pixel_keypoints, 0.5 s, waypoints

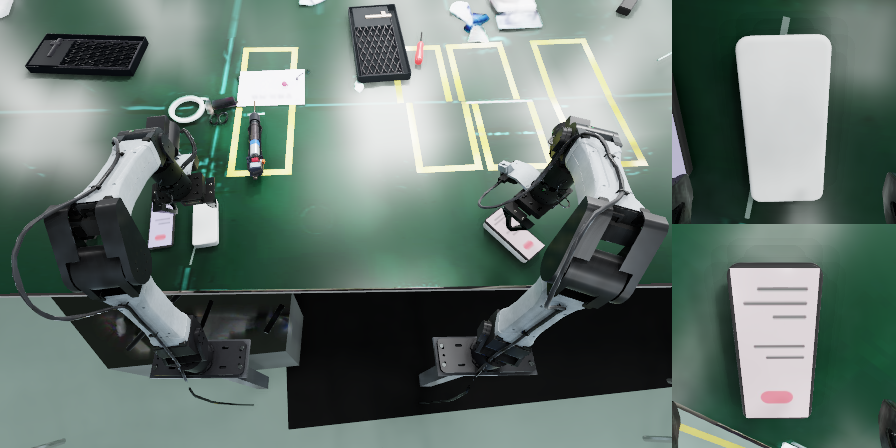R 432 -23 836, 3 47 88, 79 -55 27, 98. L -342 -44 885, 2 41 91, 99 -15 4, 92. Camera 848, -2 -46 -89

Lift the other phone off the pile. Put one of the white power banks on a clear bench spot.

R697469583658526574690487572 L352464577392490569346502567
